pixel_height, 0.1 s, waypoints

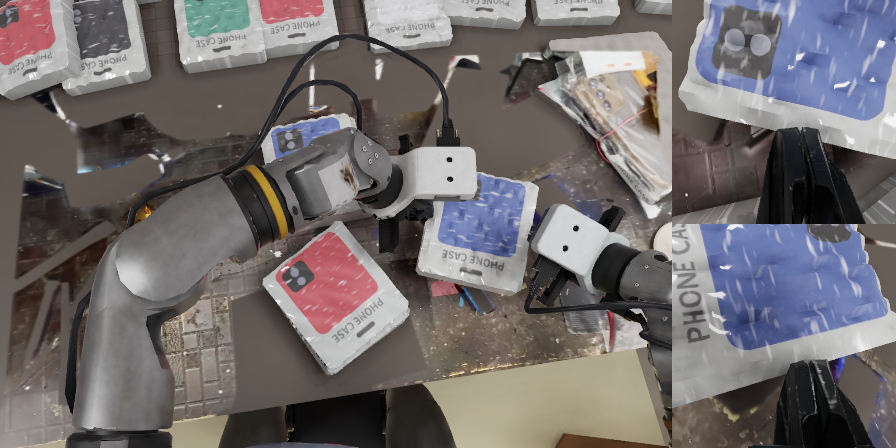R 214 604 180, -46 71 53, 49 -29 82, 0. L 104 606 206, 57 82 0, 0 0 -100, 0. Camera 674, 0 95 30, 100 0 0

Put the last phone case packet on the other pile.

R516229077499495501500 L425212078499503498500
